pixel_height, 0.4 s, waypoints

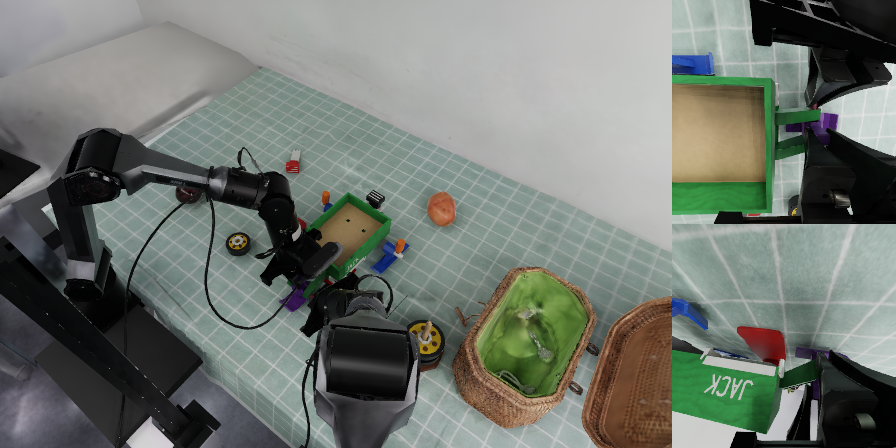R -42 788 426, -38 78 50, -64 17 -75, 9. L -78 756 457, 12 99 -10, -65 0 -76, 18. Camera 826, 0 79 62, 100 1 0

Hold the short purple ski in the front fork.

R317300039500500499515 L299279070500500500486
